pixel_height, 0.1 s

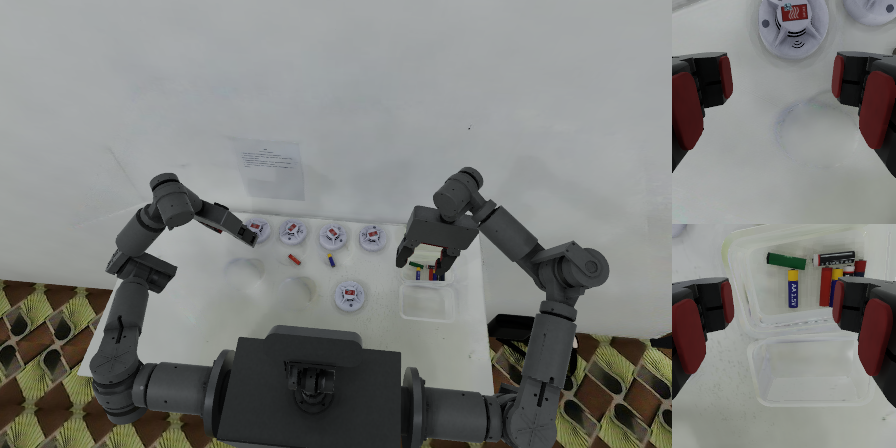R 289 1191 593, -6 100 1, 98 6 -18, 106. L -313 1173 691, 14 95 27, 89 -1 -46, 106. Camera 1271, 1 85 53, 100 -1 0

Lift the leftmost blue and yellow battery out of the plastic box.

R421265079499500498499 L236234098500500500500
